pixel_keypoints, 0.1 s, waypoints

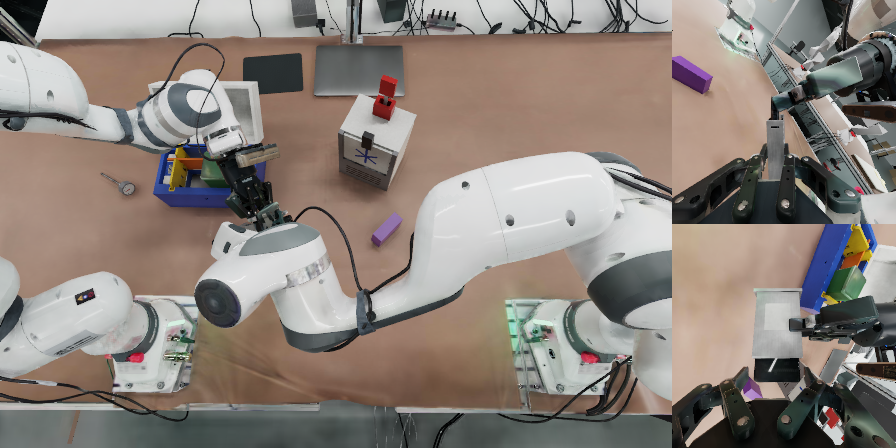R -102 16 751, 14 -24 96, -34 -92 -18, 85. L -174 0 790, 38 91 20, -47 37 -80, 25. Camera 933, -2 -31 -95

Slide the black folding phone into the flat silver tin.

R435540472462546476444481476 L405431499424503512430499487
